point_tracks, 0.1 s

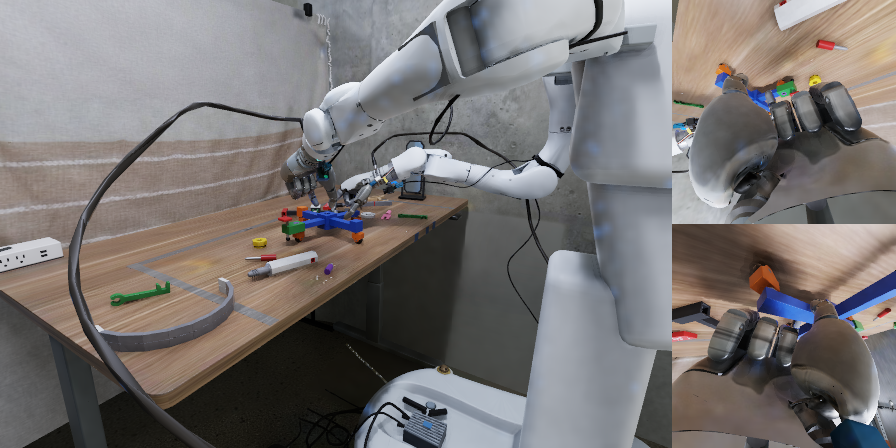R 19 -25 1144, -31 95 -8, 73 19 -66, 24, tips -48 -146 233, -46 -178 233, -20 -142 134, 1 -143 131, 21 -149 123. L -31 -47 889, 21 87 44, -80 -11 59, 34, tips -66 144 219, -67 189 220, -32 149 122, -11 151 120, 9 157 112. Camera 329, 0 -96 -27
0: (353.9, 179.7, 1.153)
1: (336.8, 214.6, 1.159)
2: (347.3, 217.1, 1.130)
3: (-0.048, -0.146, 0.233)
4: (-0.046, -0.178, 0.233)
5: (-0.020, -0.142, 0.134)
6: (0.001, -0.143, 0.131)
7: (0.021, -0.149, 0.123)
10: (311.8, 157.5, 0.836)
11: (314.9, 203.9, 0.905)
12: (332.2, 205.7, 0.873)
13: (-0.066, 0.144, 0.219)
14: (-0.067, 0.189, 0.220)
15: (-0.032, 0.149, 0.122)
16: (-0.011, 0.151, 0.120)
17: (0.009, 0.157, 0.112)

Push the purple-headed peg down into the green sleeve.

0: (353.9, 179.7, 1.153)
1: (339.6, 215.3, 1.151)
2: (344.3, 216.4, 1.138)
3: (-0.048, -0.145, 0.233)
4: (-0.046, -0.177, 0.233)
10: (313.1, 182.8, 0.763)
11: (315.3, 225.1, 0.849)
12: (336.0, 227.1, 0.829)
